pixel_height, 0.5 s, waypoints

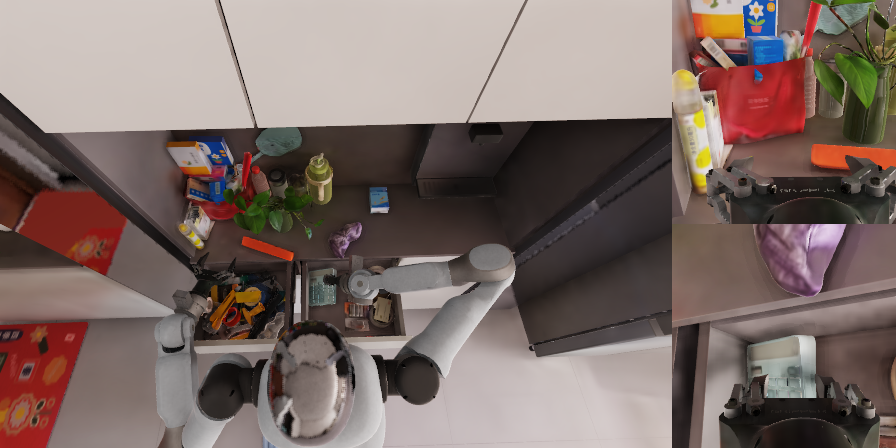R -21 1165 383, -35 88 33, 93 37 0, 52. L -405 1025 431, 20 27 94, 98 -2 -20, 102. Camera 1327, 0 88 48, 100 0 0

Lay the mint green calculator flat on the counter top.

R327280176501497498497
